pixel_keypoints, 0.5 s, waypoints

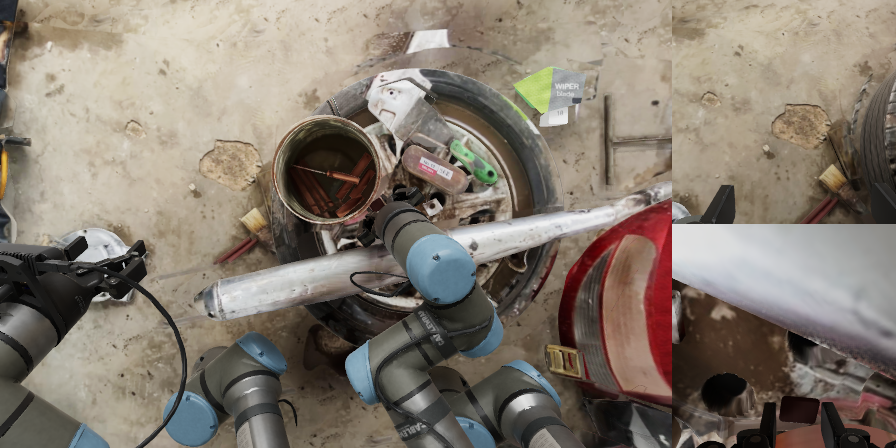R 82 -34 774, -15 -28 95, -76 65 7, 33. L -333 28 603, 10 -51 85, 99 6 -8, 88. Camera 990, -4 6 -100

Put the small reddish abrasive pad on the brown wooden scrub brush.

R561499503554458503531488503
